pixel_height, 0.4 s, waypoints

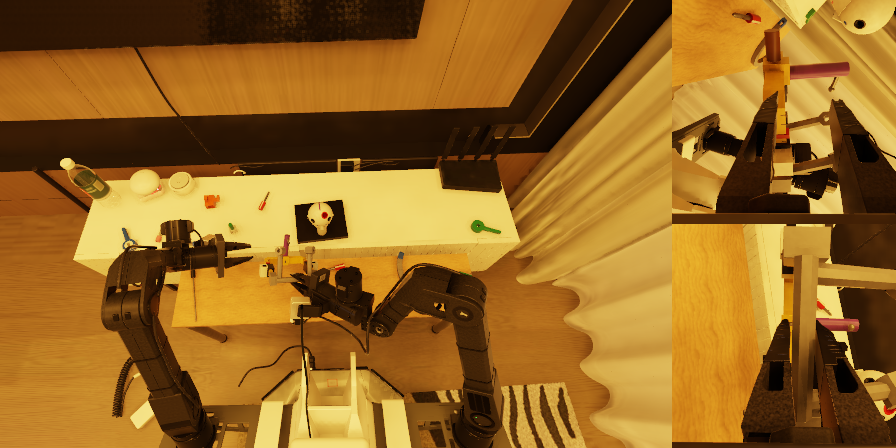R -103 800 247, -79 33 51, 15 -71 69, 13. L -242 834 333, 88 38 27, 12 -74 67, 29. Camera 982, 0 89 45, 100 0 0

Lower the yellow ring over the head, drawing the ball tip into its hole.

R295269205509502489487 L254243154510489501500
